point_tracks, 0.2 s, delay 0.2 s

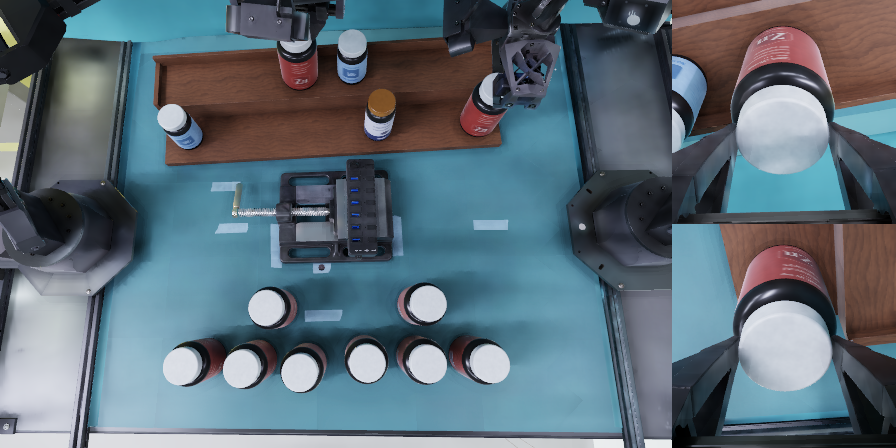R 250 -212 598, 4 23 97, 8 -97 23, 49. L -62 -287 584, 0 23 97, -99 -13 3, 48. Camera 676, -3 -22 -97
0: (535.8, 29.1, 0.481)
1: (500.1, 105.6, 0.590)
2: (499.2, 65.6, 0.606)
10: (283.9, -39.3, 0.467)
11: (272.3, 29.2, 0.585)
12: (317.0, 34.1, 0.583)

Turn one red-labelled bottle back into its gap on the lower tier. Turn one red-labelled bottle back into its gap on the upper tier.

0: (532.6, 32.1, 0.486)
1: (497.1, 103.4, 0.596)
2: (496.7, 71.8, 0.609)
10: (283.3, -38.9, 0.468)
11: (276.0, 29.8, 0.585)
12: (312.8, 33.8, 0.583)
